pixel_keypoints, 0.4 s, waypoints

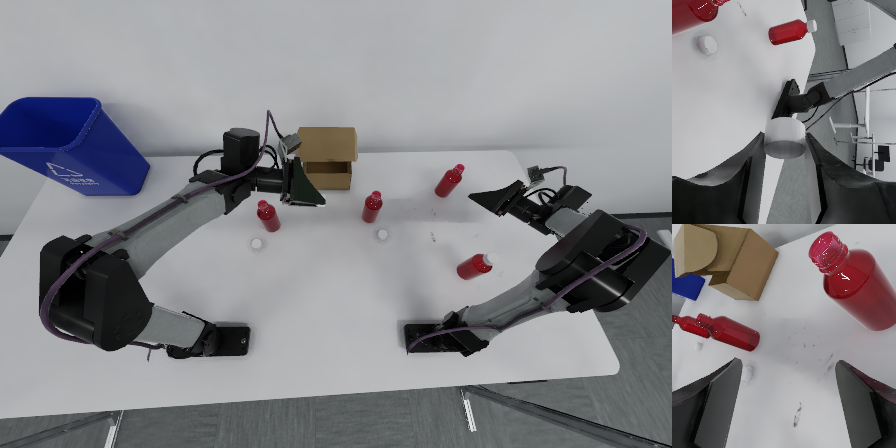R 423 -82 709, -65 -61 45, 58 -2 81, 77. L -42 -58 570, 95 6 31, 31 -6 -95, 31. Camera 728, 3 -44 -90

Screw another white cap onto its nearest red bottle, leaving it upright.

R670487618630464611638450590 L409465450464464505459476473
